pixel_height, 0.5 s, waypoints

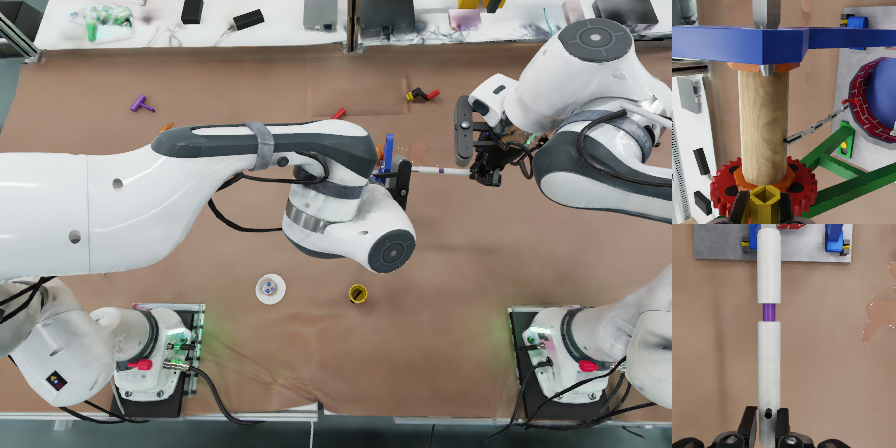R 283 637 337, -1 100 6, 8 -6 99, 13. L -6 646 362, -18 65 74, -5 74 -67, 18. Camera 930, -3 94 33, 100 3 0

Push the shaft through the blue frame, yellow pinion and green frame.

R461170291500501500487 L341164284500500500482
